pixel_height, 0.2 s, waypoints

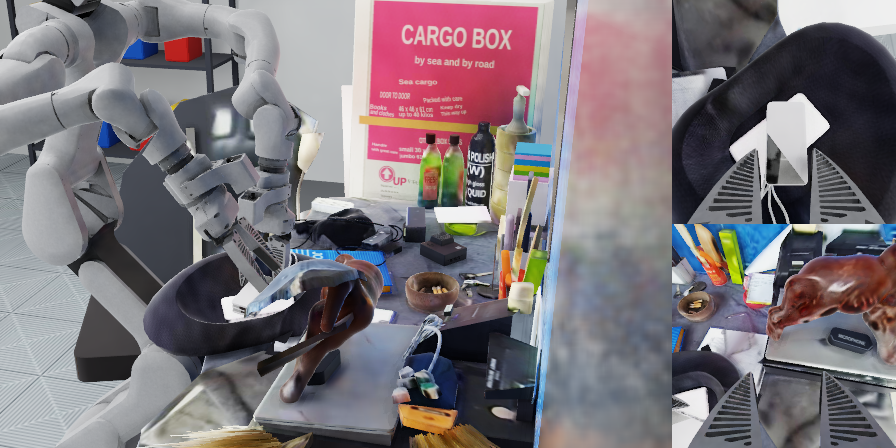R -115 630 1291, 57 82 -4, -8 0 -100, 85. L -153 765 1532, -11 99 -10, -91 -6 41, 68. Camera 836, 0 38 92, 100 0 0

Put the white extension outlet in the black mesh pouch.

R269275206500500500501 L261283070500500500501
